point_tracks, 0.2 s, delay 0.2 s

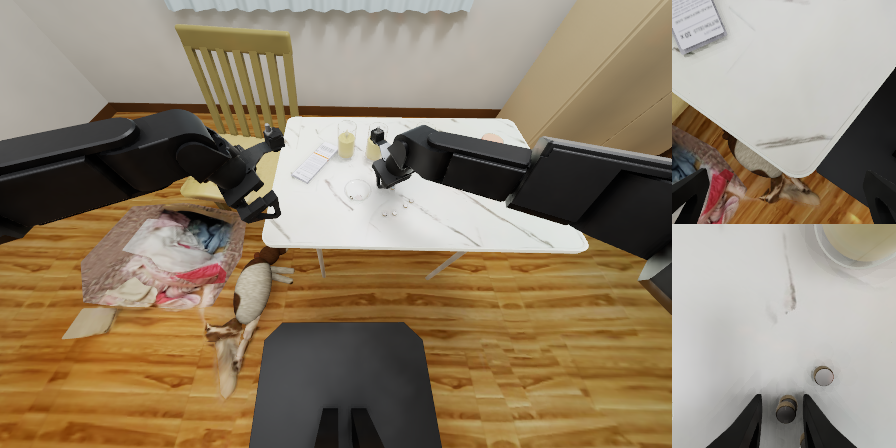R 132 -114 590, -14 27 95, 87 -44 25, 25. L -146 -56 434, 28 30 91, 57 71 -41, 99. Base. Camera 468, 0 -50 -87
0: (402.7, 158.4, 0.476)
1: (377.0, 185.9, 0.585)
2: (390.1, 179.6, 0.596)
10: (217.8, 163.6, 0.325)
11: (277.6, 217.0, 0.409)
12: (252.3, 178.3, 0.458)
base: (0.000, 0.000, 0.000)

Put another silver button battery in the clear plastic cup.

0: (402.7, 158.0, 0.477)
1: (378.8, 184.6, 0.587)
2: (388.3, 180.0, 0.595)
10: (217.8, 163.5, 0.324)
11: (277.6, 217.0, 0.409)
12: (252.2, 178.2, 0.458)
base: (0.000, 0.000, -0.002)
